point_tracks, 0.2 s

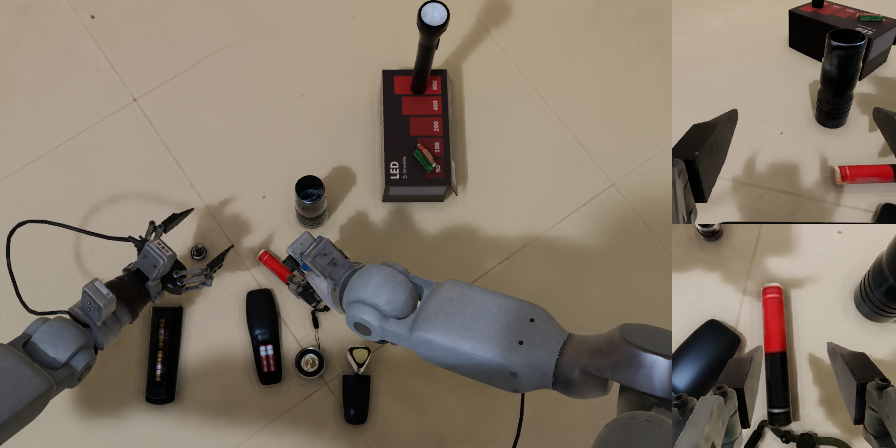R -58 69 1416, -39 -10 92, 67 -71 20, 44. L -190 8 1349, 64 -57 52, 73 65 -18, 84. Camera 1460, 0 -27 -96
0: (328.4, 278.9, 1.306)
1: (286.3, 281.4, 1.410)
2: (313.6, 252.4, 1.423)
10: (152.5, 276.2, 1.286)
11: (235.4, 251.5, 1.339)
12: (187.1, 206.9, 1.358)

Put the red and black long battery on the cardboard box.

0: (320.4, 282.9, 1.312)
1: (279.4, 286.8, 1.416)
2: (306.9, 257.1, 1.429)
10: (152.4, 275.9, 1.286)
11: (235.7, 251.7, 1.339)
12: (186.7, 206.4, 1.359)
